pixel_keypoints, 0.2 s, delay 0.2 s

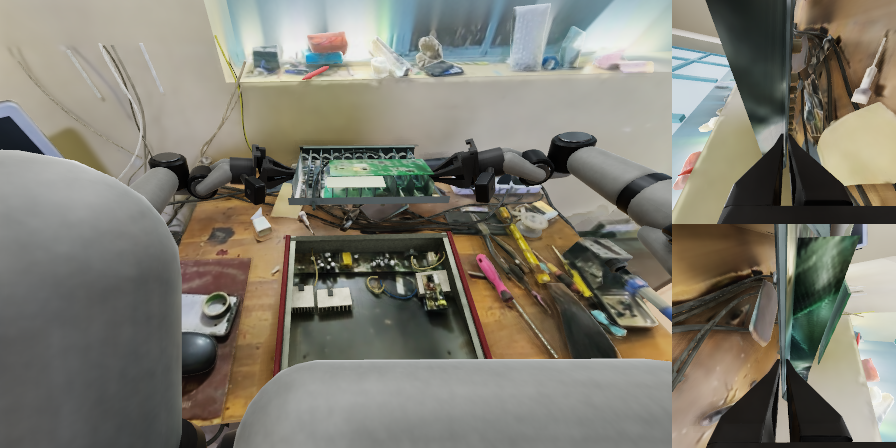R 209 -106 591, -91 15 39, -35 -78 -52, 7. L -95 -114 609, 94 -2 34, -18 83 53, 5. Base. Camera 437, 0 -70 -72

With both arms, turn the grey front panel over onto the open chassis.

R656408499596433496594422502 L403420500459430495460418501 B500500500
